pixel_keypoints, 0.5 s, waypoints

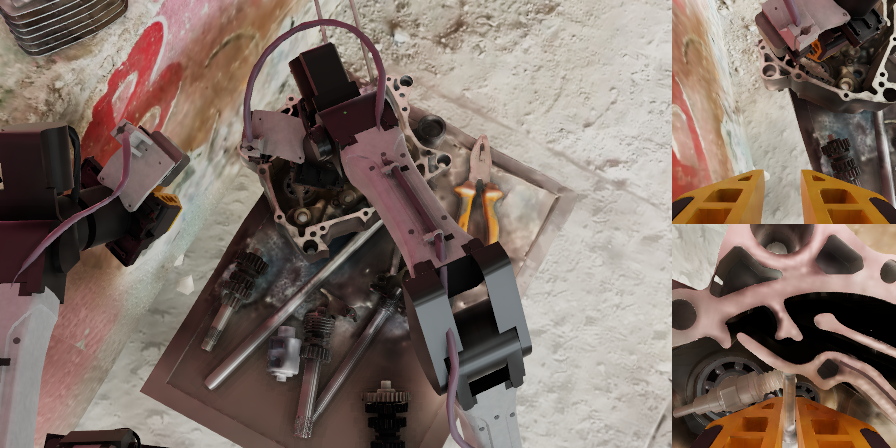R -39 -86 1082, -30 8 95, 15 -98 13, 5. L -192 -32 909, 46 -23 86, 71 67 -19, 17. Camera 1083, 0 -28 -96

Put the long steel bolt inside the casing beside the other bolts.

R497379501468415501470393500 L249494500339476500314438500
